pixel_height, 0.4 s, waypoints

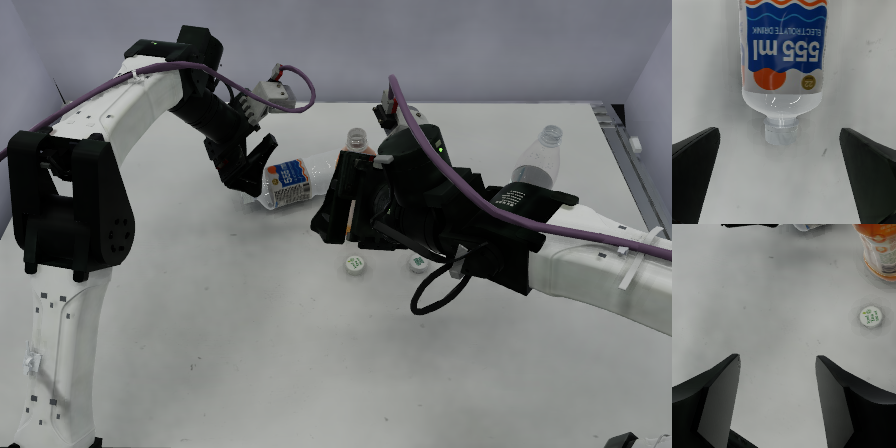R 4 499 405, -51 52 68, 84 46 28, 56. L -145 620 616, 54 82 18, 36 -4 -93, 91. Camera 709, 0 78 63, 100 0 0

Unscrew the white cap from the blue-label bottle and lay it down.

R342207234504501505501 L254166096502503498501
